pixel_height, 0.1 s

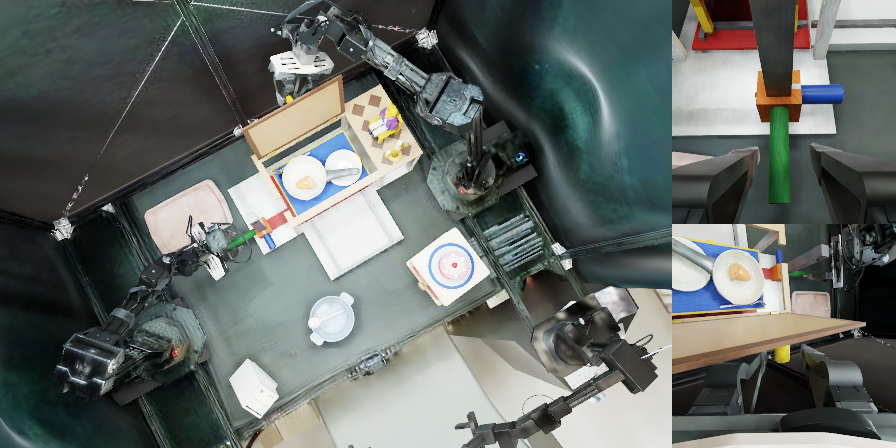R -105 1124 442, -41 80 -44, -75 -57 -33, 34. L -264 1379 144, 61 71 36, 49 1 -87, 35. Camera 1459, 0 99 14, 100 0 0

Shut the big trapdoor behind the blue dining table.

R288099333500500500485 L236241080500500500501
